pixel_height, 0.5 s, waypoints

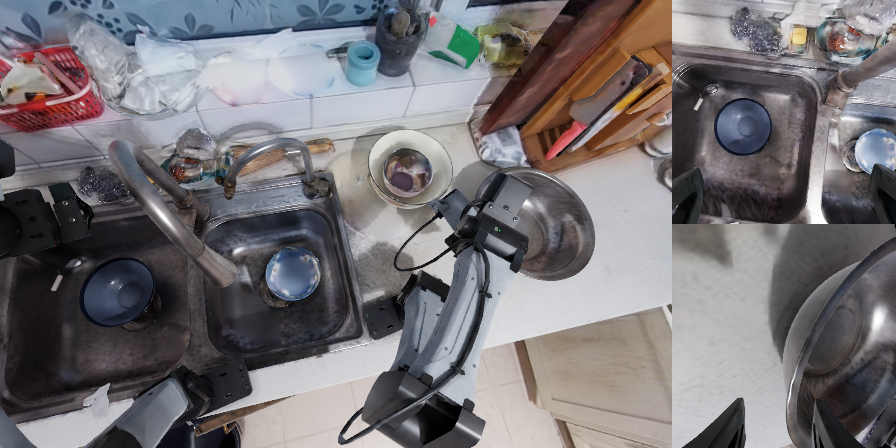R 338 613 215, 45 85 27, 69 -52 50, 41. L -357 424 156, -17 88 44, 94 0 35, 98. Camera 907, 7 93 36, 100 -7 0

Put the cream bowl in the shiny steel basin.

R423207315476431522497
